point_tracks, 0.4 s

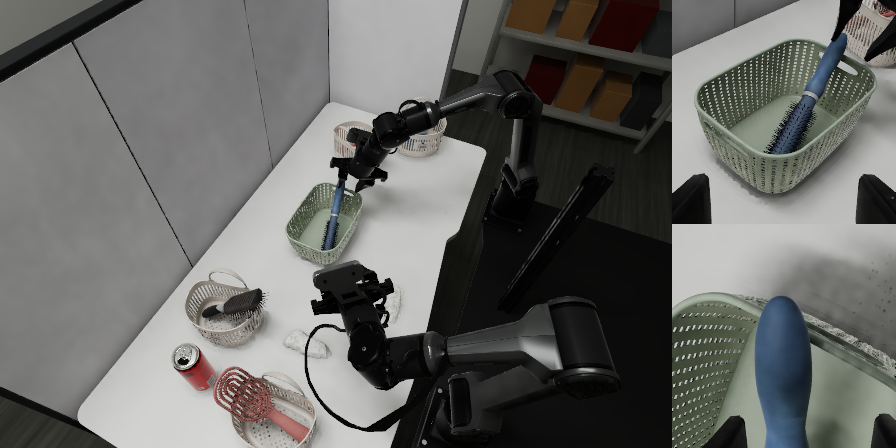R 34 -102 1038, -33 44 84, 94 22 25, 42. L 15 91 754, -20 -49 85, 96 -27 7, 51. Camera 897, 0 -61 -79
0: (367.1, 157.7, 0.937)
1: (337.7, 181.6, 1.030)
2: (360.1, 187.5, 1.045)
10: (359.6, 315.5, 0.653)
11: (361.9, 266.9, 0.757)
12: (325.5, 277.3, 0.752)

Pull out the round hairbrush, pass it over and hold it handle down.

0: (366.3, 156.6, 0.932)
1: (335.3, 180.7, 1.022)
2: (357.2, 187.1, 1.039)
10: (359.6, 315.5, 0.652)
11: (362.1, 266.8, 0.757)
12: (325.3, 277.3, 0.752)
